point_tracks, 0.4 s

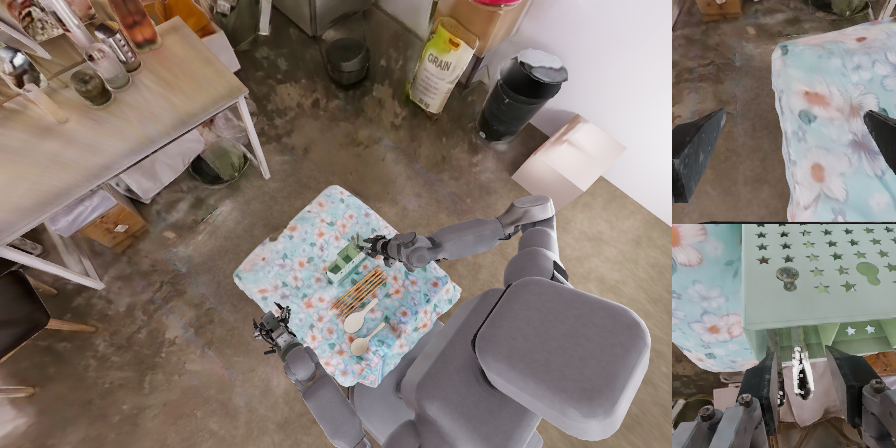R 98 77 1296, -51 -3 86, -63 69 -35, 35. L -255 310 1217, -54 -32 78, 77 -57 29, 88. Camera 1392, 0 -39 -92
0: (381.5, 247.0, 1.193)
1: (366.2, 239.2, 1.306)
2: (357.4, 249.5, 1.286)
10: (278.0, 329.9, 1.124)
11: (276.8, 301.2, 1.233)
12: (251.7, 320.8, 1.202)

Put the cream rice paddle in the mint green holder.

0: (385.2, 249.6, 1.157)
1: (372.0, 245.6, 1.276)
2: (361.3, 253.9, 1.253)
